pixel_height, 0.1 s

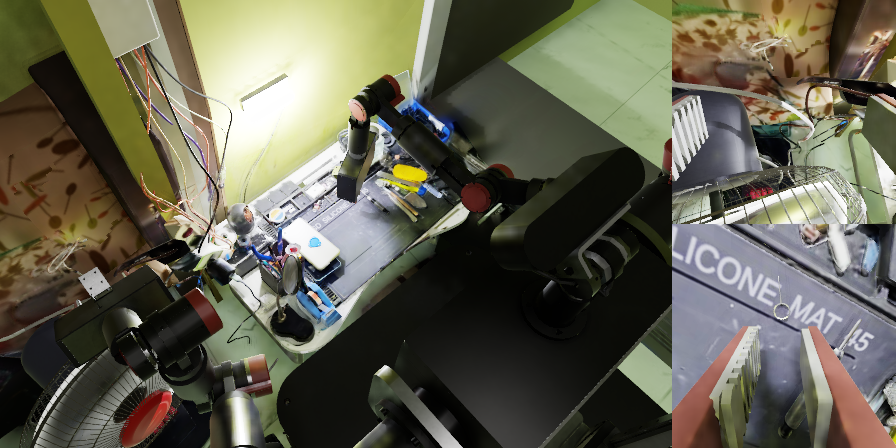R 50 1029 719, 0 100 0, 34 0 94, 18. L -349 726 325, -50 67 55, 76 3 65, 70. Camera 1073, 0 85 53, 100 0 0

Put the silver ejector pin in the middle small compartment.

R353196036500499500499 L105293346500500500500
